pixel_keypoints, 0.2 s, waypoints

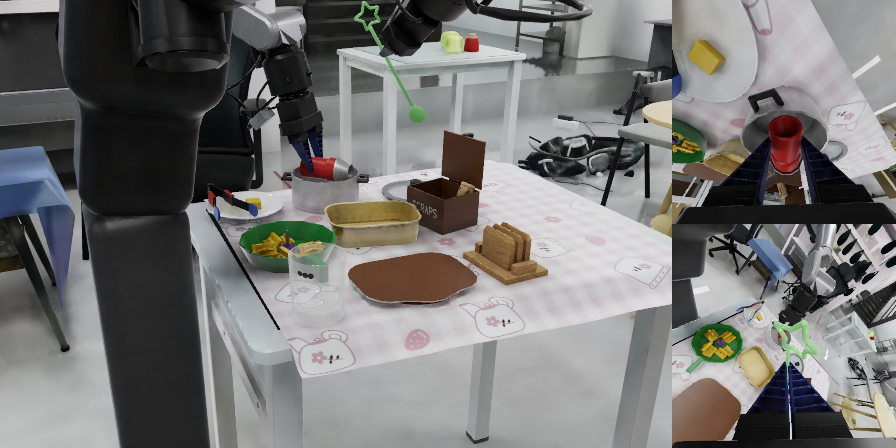R 74 -269 1062, -45 23 86, 42 -80 43, 4. L -44 -120 1414, 22 93 29, 39 -36 85, 42. Camera 495, -1 -93 -37

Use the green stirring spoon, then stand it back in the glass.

R591184500546249501550236499 L464341504480423492476428517
